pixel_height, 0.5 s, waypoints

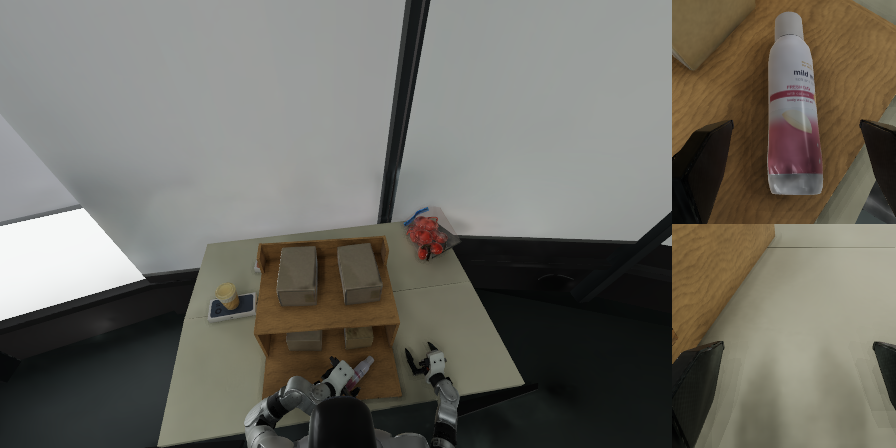R 272 1008 378, -29 21 93, 96 5 29, 81. L 31 965 271, 58 66 48, 66 -3 -75, 71. Camera 1043, -1 71 70, 100 1 0

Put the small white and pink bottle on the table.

L356376037497494508459
